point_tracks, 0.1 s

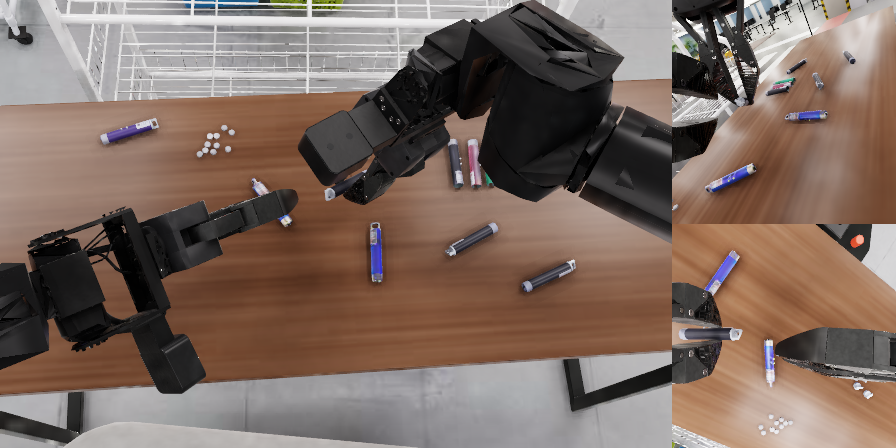R 12 -45 842, -35 35 87, -56 -82 11, 13. L -57 -25 801, 67 -30 67, -66 16 73, 19. Camera 901, 5 -34 -94
0: (390.2, 135.6, 0.737)
1: (354.5, 196.3, 0.840)
2: (338.2, 172.4, 0.843)
10: (192.2, 235.7, 0.720)
11: (271.4, 203.6, 0.815)
12: (293.6, 196.9, 0.787)

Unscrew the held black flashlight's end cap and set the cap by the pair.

0: (386.7, 132.3, 0.737)
1: (345.3, 188.5, 0.839)
2: (335.7, 173.7, 0.841)
10: (196.7, 232.5, 0.722)
11: (274.9, 201.1, 0.818)
12: (297.4, 193.5, 0.789)
